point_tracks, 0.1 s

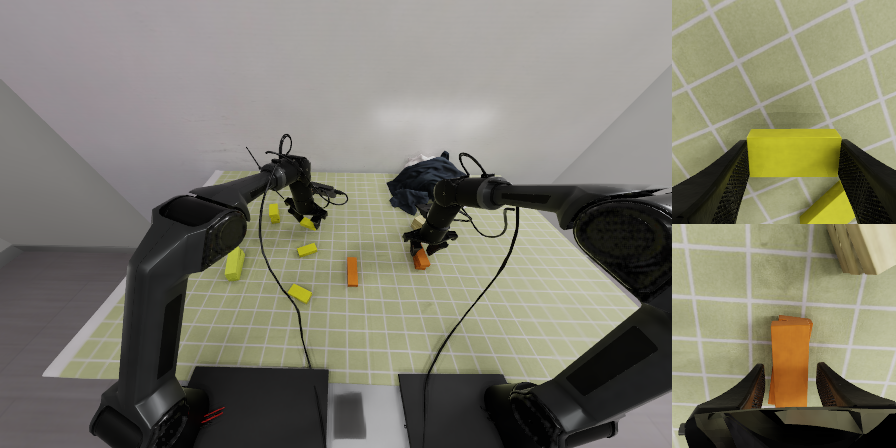R 260 82 573, -1 68 73, 100 -3 3, 44. L -91 -7 637, 4 61 79, 90 33 -30, 58. Camera 504, 1 -68 -73
0: (436.8, 224.1, 0.486)
1: (410.8, 251.3, 0.572)
2: (431.4, 250.6, 0.574)
10: (302.9, 196.2, 0.542)
11: (319.3, 225.6, 0.626)
12: (299.6, 218.1, 0.649)

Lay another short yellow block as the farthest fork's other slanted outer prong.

0: (436.8, 224.0, 0.486)
1: (410.7, 251.2, 0.572)
2: (431.5, 250.5, 0.574)
10: (303.7, 196.8, 0.545)
11: (314.7, 224.0, 0.635)
12: (305.3, 220.3, 0.647)
